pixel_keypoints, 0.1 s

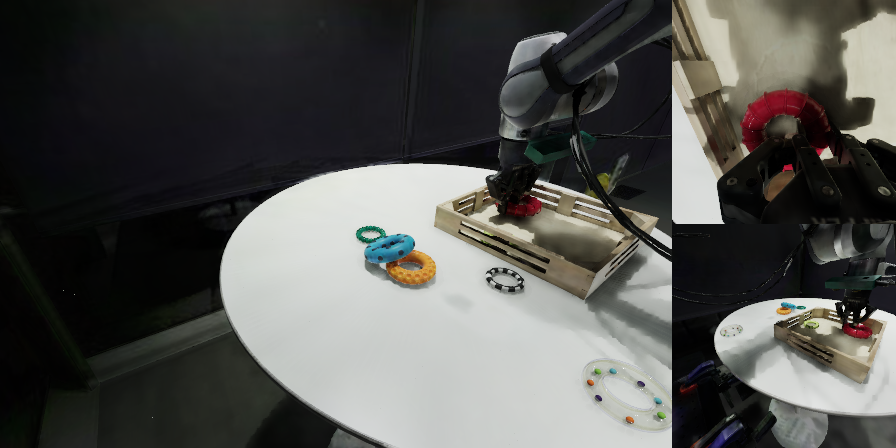R 401 -40 752, 10 86 50, -93 25 -26, 29. Camera 365, -4 -87 -49

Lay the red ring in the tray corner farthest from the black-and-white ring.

R680400500682470503659479497
